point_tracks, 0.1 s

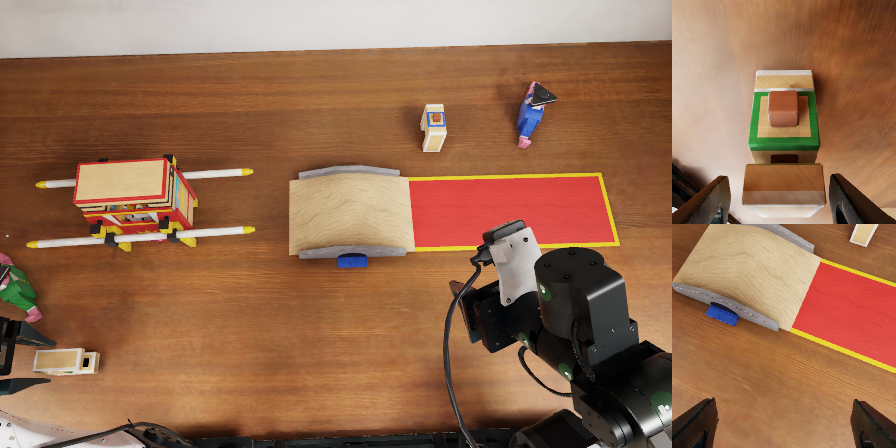R 181 70 603, -28 -30 91, 91 -38 16, 65. L -427 202 698, 49 30 82, -5 -93 38, 49. Camera 793, 0 -36 -93
0: (544.1, 326.2, 0.493)
1: (449.9, 293.0, 0.596)
2: (508.1, 266.1, 0.609)
10: (-49.6, 355.7, 0.600)
11: (48.7, 338.2, 0.711)
12: (40.3, 386.9, 0.685)

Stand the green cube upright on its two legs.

0: (543.9, 326.2, 0.493)
1: (449.7, 293.1, 0.596)
2: (508.1, 265.9, 0.609)
10: (-49.6, 355.7, 0.600)
11: (46.2, 352.6, 0.703)
12: (42.9, 371.8, 0.693)
